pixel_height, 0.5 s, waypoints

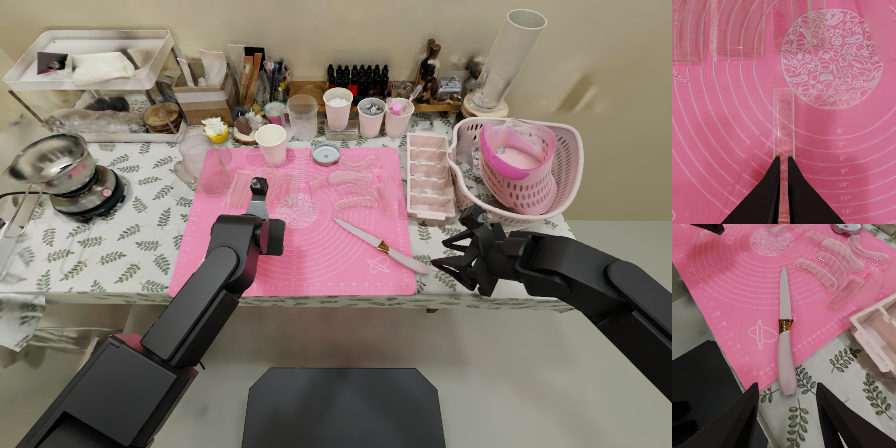R 192 487 221, -60 69 41, 58 1 82, 44. L -143 557 289, 3 90 43, 100 1 -7, 5. Base. Camera 594, 0 87 50, 100 0 0

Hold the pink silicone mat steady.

R443254107500500500501 L255257023500501500496 B500500500
